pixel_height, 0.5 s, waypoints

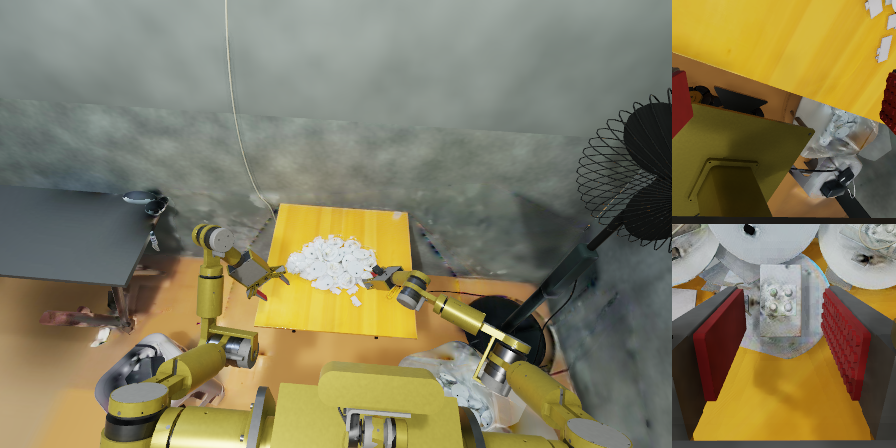R 168 1234 709, -33 82 47, 75 -7 66, 38. L -166 1094 574, 49 87 -1, 80 -44 42, 83. Camera 1270, 2 78 62, 100 -3 0

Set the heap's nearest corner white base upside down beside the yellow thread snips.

R369278031500500500501 L276290177499500500500
